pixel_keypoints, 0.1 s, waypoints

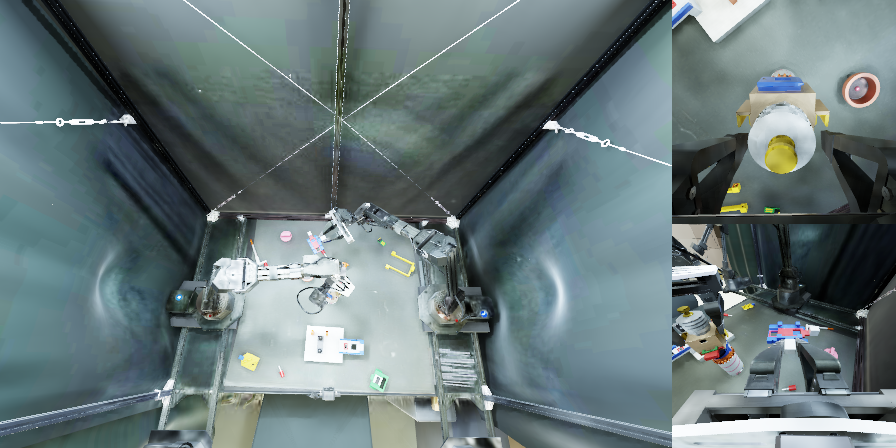R -47 55 1117, -85 53 0, -50 -79 36, 15. L -2 226 1066, -3 42 90, -80 -56 23, 63. Camera 1252, 3 -43 -90

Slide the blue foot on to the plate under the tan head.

R514496500490524502487517497 L500576504490577505509600502
